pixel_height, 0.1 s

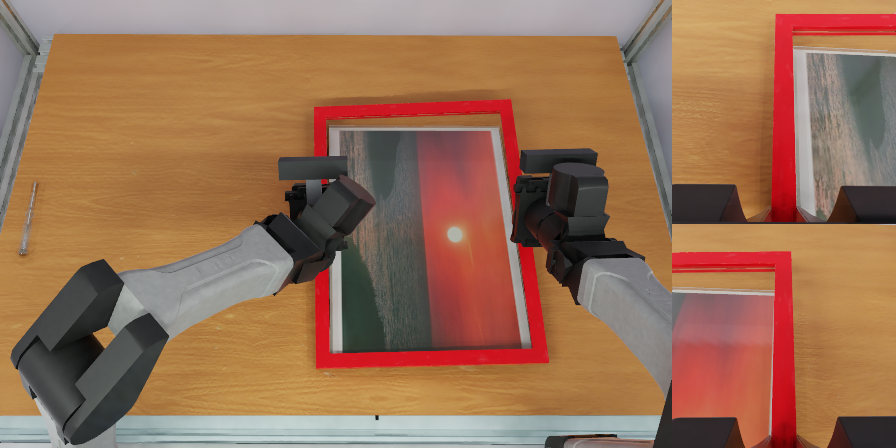R 305 788 352, 1 69 72, 100 -3 2, 18. L -12 804 343, 3 72 70, 100 -4 1, 18. Camera 843, 1 92 40, 100 -2 0

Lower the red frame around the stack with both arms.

R522221056500500500482 L321230037499500500482
